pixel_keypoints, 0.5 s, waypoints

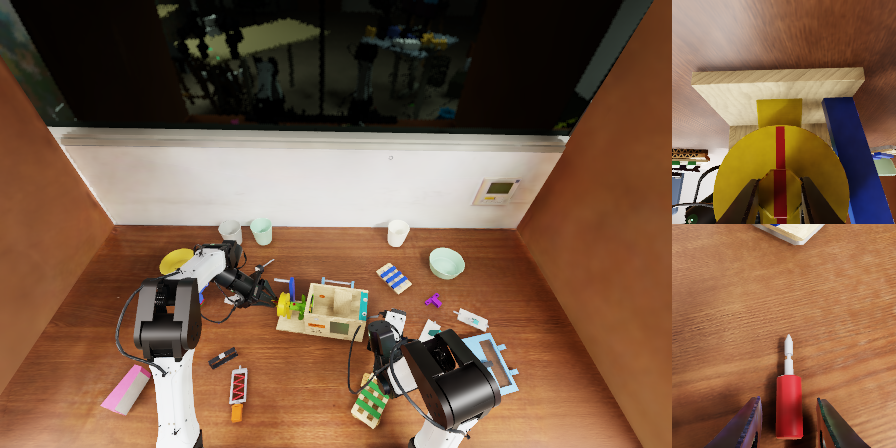R 159 313 905, 22 -17 96, 96 22 -18, 24. L -187 230 892, 70 55 45, 14 -72 68, 18. Camera 886, 3 -69 -73

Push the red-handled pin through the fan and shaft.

R551687512545650511561657510 L403588500438610495436621505
